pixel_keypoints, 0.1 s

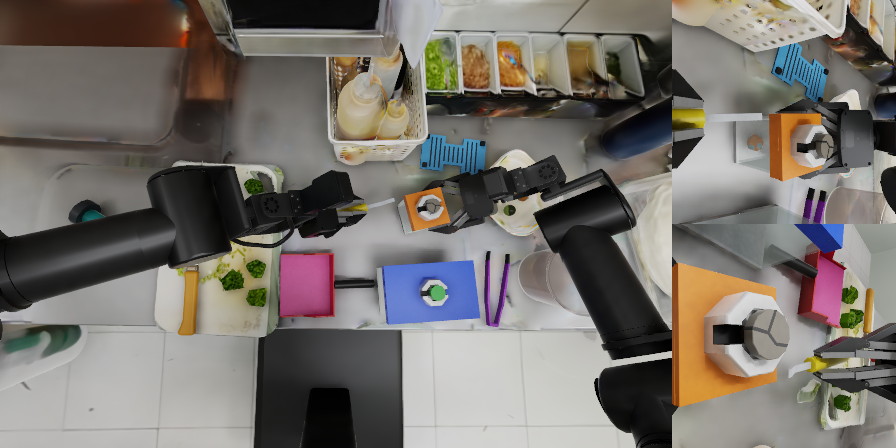R 189 -26 671, -81 26 53, -23 -97 13, 64. L 37 -28 623, 74 -8 67, 23 96 -14, 16. Camera 707, 1 -14 -99

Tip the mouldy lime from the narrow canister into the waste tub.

R654454500596507501588455499 L467469508519472508516457504
